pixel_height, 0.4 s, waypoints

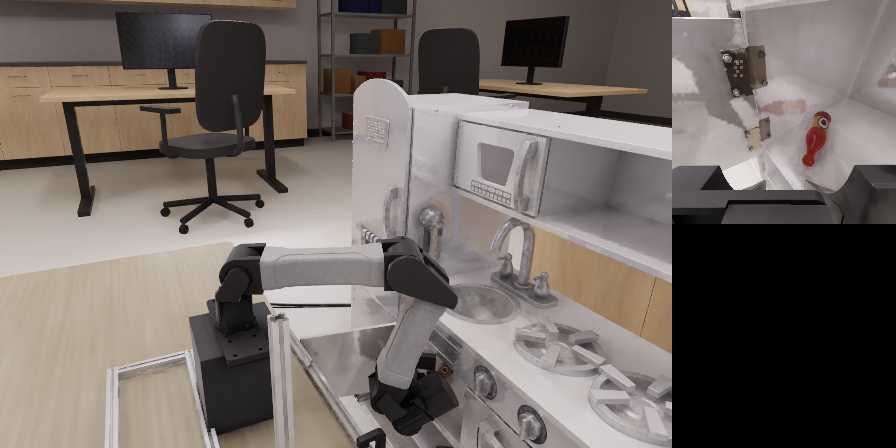R 171 724 824, 23 29 93, 97 -3 -24, 47. Camera 734, 0 35 94, 100 0 0

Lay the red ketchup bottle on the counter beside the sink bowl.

R429390010522515506499
